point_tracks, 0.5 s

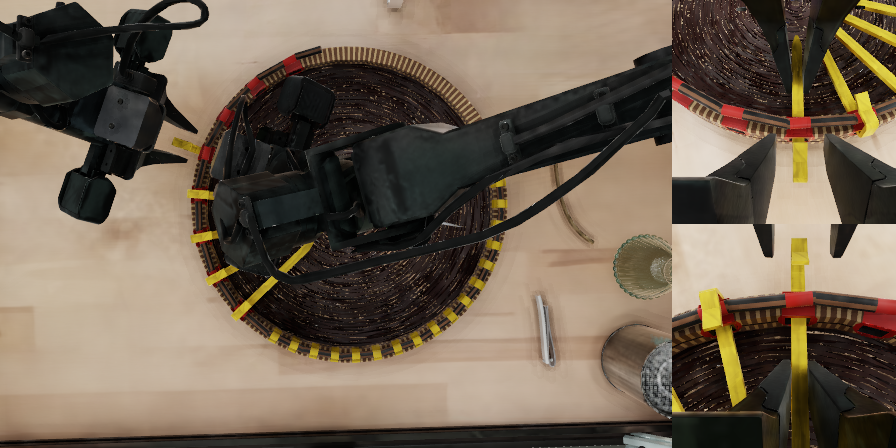R -92 -58 658, -58 -21 78, 33 -94 -1, 8. L -151 -79 625, 60 21 77, -34 94 1, 25. Camera 701, 1 0 -100
0: (310.9, 186.3, 0.564)
1: (240.8, 179.6, 0.658)
2: (249.8, 154.0, 0.658)
10: (64.5, 97.1, 0.532)
11: (171.5, 163.9, 0.625)
12: (187.0, 120.2, 0.625)

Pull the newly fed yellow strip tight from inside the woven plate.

0: (320.9, 190.4, 0.564)
1: (250.5, 179.6, 0.658)
2: (257.1, 160.9, 0.658)
10: (94.5, 107.7, 0.546)
11: (195.1, 172.8, 0.638)
12: (210.7, 129.0, 0.638)
